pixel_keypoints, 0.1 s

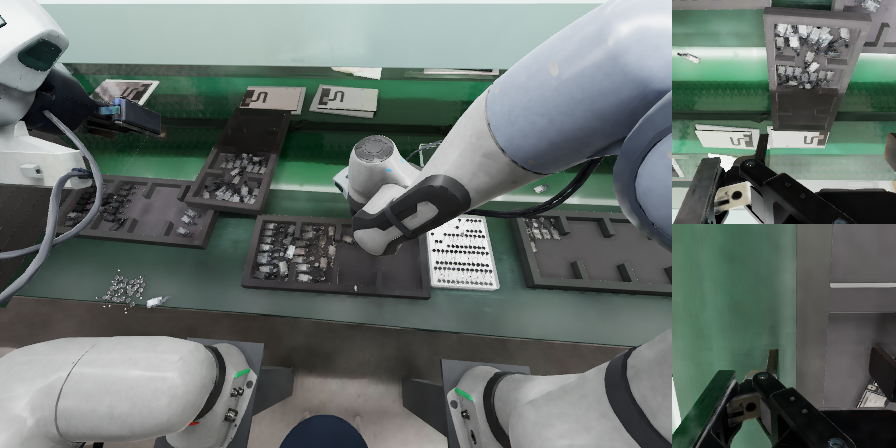R 76 10 780, 3 42 91, -6 91 -41, 70. L -320 -147 434, 8 -4 100, -100 -4 8, 88. Camera 704, -3 -47 -88

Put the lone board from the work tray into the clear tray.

R531470472528483474528521476 L223321500273365500337367500
